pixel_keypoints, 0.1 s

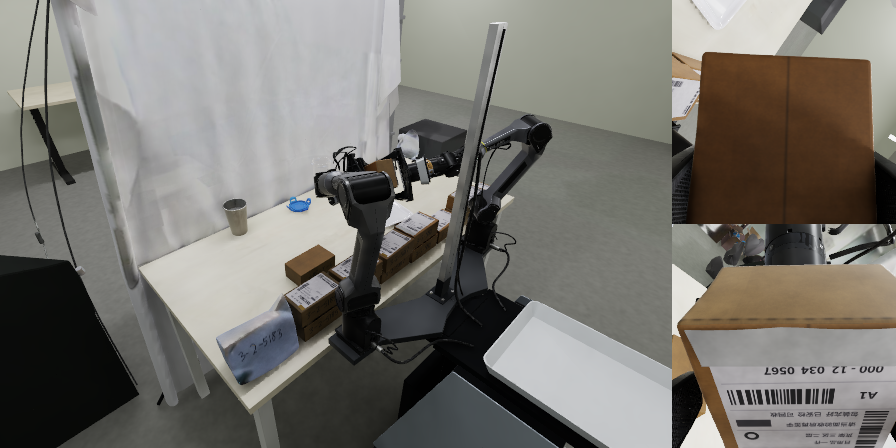R 138 -132 1087, -96 24 -14, -24 -97 1, 99. L 100 -131 1109, 58 -13 80, -23 -97 1, 82. Camera 815, 0 -83 -56

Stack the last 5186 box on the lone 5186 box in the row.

R582420497549454495542410494 L511438500529415500535457500
